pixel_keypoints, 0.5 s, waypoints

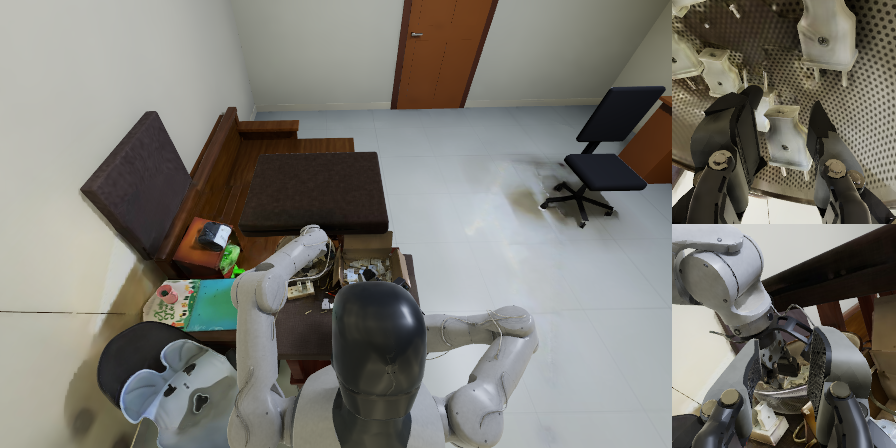R 94 172 1009, -57 -81 18, 63 -29 72, 31. L -143 180 1205, -26 48 84, 27 87 -41, 27. Camera 1078, -2 -66 -75

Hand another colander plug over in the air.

R548618500522580496532569504 L471547452470566466469557458
